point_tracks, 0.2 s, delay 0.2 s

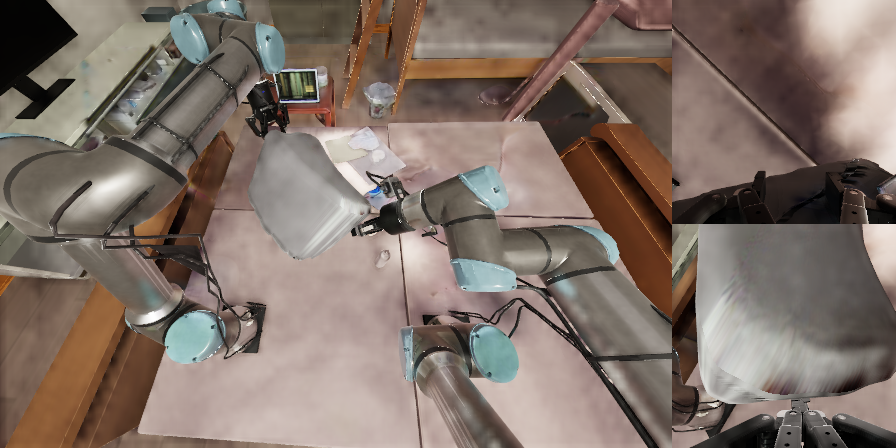R 55 22 533, -61 26 75, 72 -22 66, 1. L -202 -292 664, 20 69 69, 73 -57 36, 57. Camera 766, -2 -42 -91
0: (390.9, 219.9, 0.443)
1: (353.2, 232.7, 0.526)
2: (357.9, 230.8, 0.540)
10: (262.1, 101.4, 0.581)
11: (287.2, 136.1, 0.678)
12: (268.6, 145.2, 0.650)

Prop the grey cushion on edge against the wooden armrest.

0: (377.4, 225.5, 0.446)
1: (340.6, 235.7, 0.527)
2: (345.6, 234.2, 0.540)
10: (261.9, 101.7, 0.587)
11: (285.2, 137.7, 0.683)
12: (265.7, 145.1, 0.653)
